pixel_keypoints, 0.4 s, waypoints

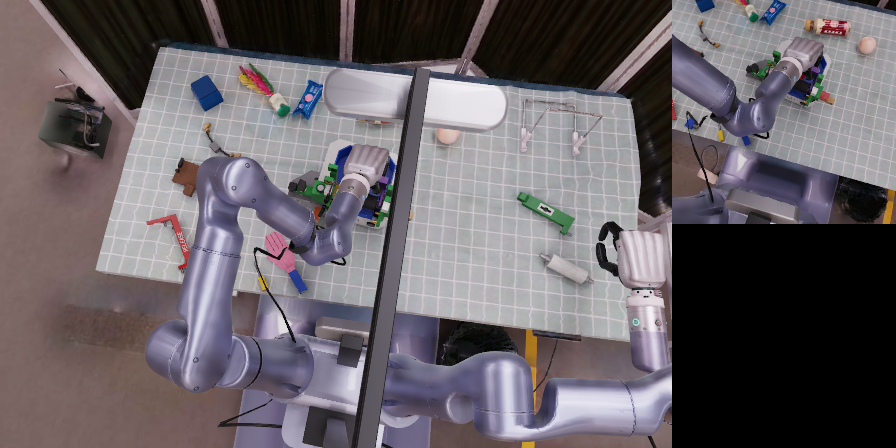R 526 33 936, -50 -26 83, 3 -96 -28, 4, tips -24 97 102, -45 103 130, -41 79 80, -55 82 68, -71 77 58. L 104 -95 1058, 49 38 78, 27 -92 28, 15, tips 8 102 116, 29 112 145, 33 77 94, 46 80 80, 63 78 73. Camera 1177, 0 -28 -96

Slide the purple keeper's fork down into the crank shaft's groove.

R825553500760531499762518501t500500500i500500500m500500500 L522402514546434510544447514t500500500i500500500l500500500
